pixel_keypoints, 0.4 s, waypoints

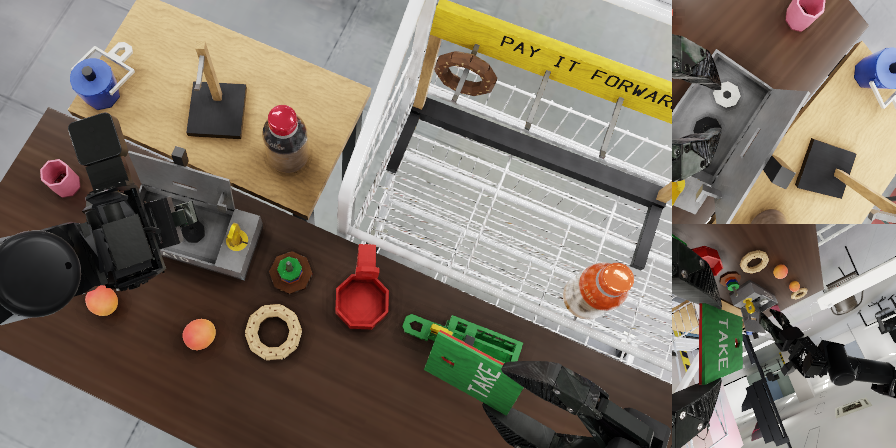R 156 161 729, -86 -44 26, 10 -65 -75, 72. L -229 -7 965, -7 -9 99, 96 -27 4, 41. Camera 985, 0 -29 -96

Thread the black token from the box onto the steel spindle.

R768830500645766493665708507 L301518505360505499313489508
